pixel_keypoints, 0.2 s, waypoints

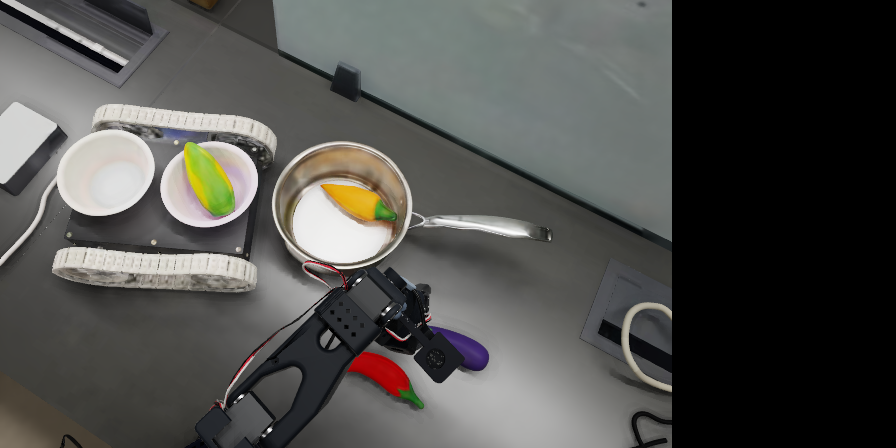R 106 131 614, 40 42 82, 24 -91 35, 59. Camera 667, 3 -35 -93

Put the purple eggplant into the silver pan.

R573617482586713485602616489
